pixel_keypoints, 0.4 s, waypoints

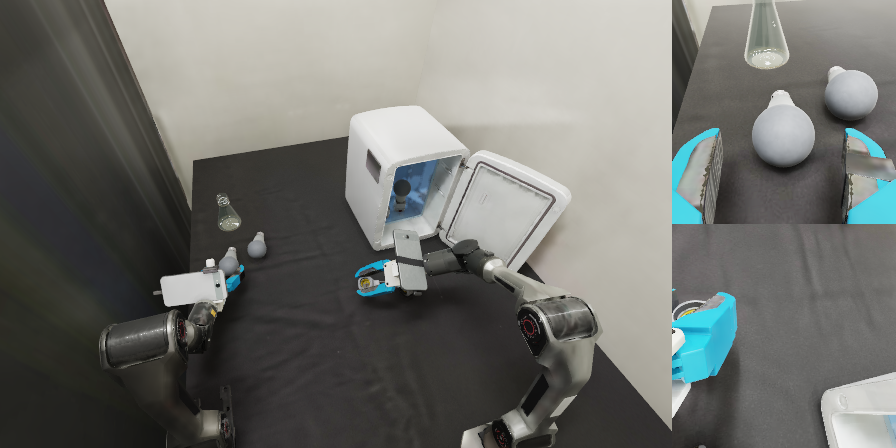R 73 171 924, -79 27 55, -4 -92 39, 35. L -332 139 968, -8 -45 89, 100 -4 8, 85. Camera 869, 3 -68 -73

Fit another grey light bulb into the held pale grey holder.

R563581501526598505525588491 L380608501410569501371571501
